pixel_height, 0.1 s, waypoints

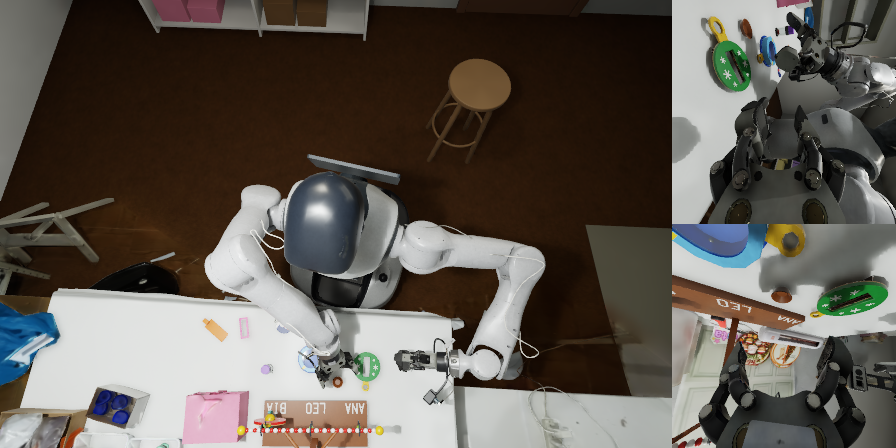R 9 1249 -83, 21 80 -57, 89 9 46, 106. L 191 1209 -26, -97 25 6, -24 -96 14, 33. Camera 1340, 0 95 32, 100 0 0

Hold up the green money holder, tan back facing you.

R352372066518489508501 L398359131500500500501
